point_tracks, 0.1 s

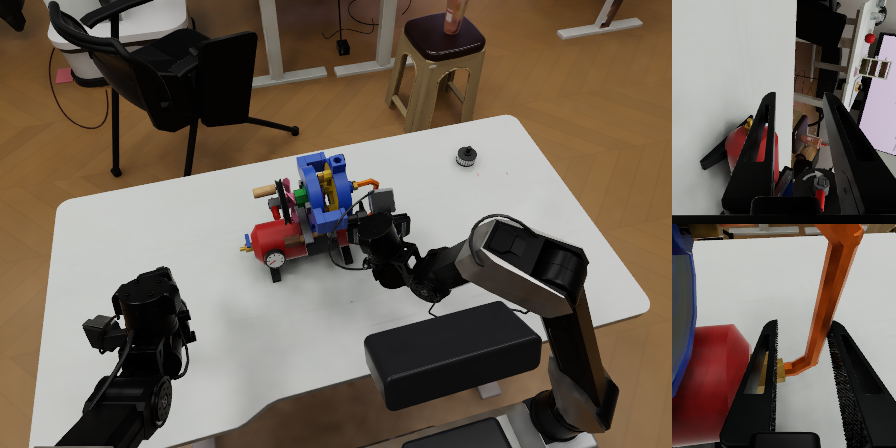R 69 -36 877, -15 -64 75, 99 -14 7, 29. L -277 90 708, -35 -41 84, -11 -87 -47, 28. Camera 805, 0 -57 -82
0: (384.3, 246.5, 0.787)
1: (358.3, 207.5, 0.876)
2: (382.6, 204.1, 0.879)
10: (166.0, 324.8, 0.607)
11: (159.8, 267.7, 0.697)
12: (168.5, 291.8, 0.720)

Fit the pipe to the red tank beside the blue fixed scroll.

0: (384.4, 246.9, 0.787)
1: (359.4, 207.7, 0.876)
2: (383.4, 204.5, 0.879)
10: (166.0, 324.9, 0.607)
11: (159.4, 266.6, 0.696)
12: (168.9, 292.7, 0.721)
